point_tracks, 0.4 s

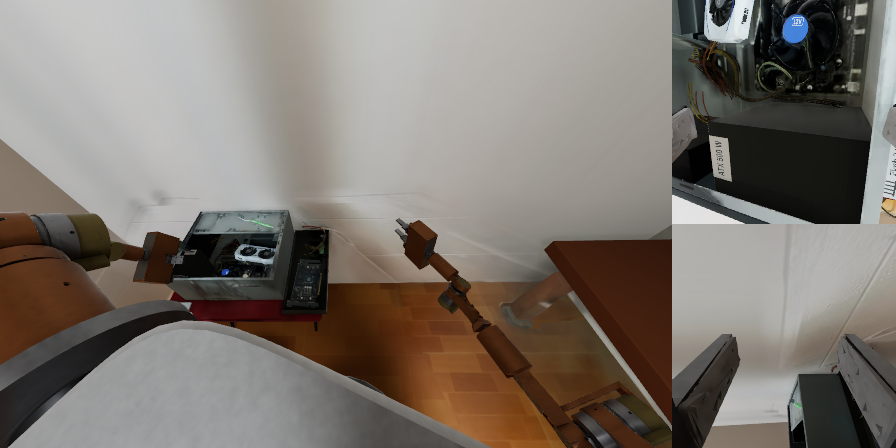R 235 10 840, -45 -58 68, 12 71 69, 44. L -552 148 833, 25 33 91, 1 94 -35, 84. Base. Head 23 49. Camera 919, -4 -67 -75
0: (421.9, 247.7, 0.759)
1: (399.7, 220.4, 0.818)
2: (398.4, 232.5, 0.862)
10: (154.7, 257.7, 0.724)
11: (183.3, 278.5, 0.815)
12: (189.5, 250.4, 0.851)
base: (0.000, 0.000, 0.000)
head: (0.398, 0.852)

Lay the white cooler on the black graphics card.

10: (163.2, 255.8, 0.732)
11: (190.5, 276.7, 0.824)
12: (196.3, 248.9, 0.860)
head: (0.398, 0.851)
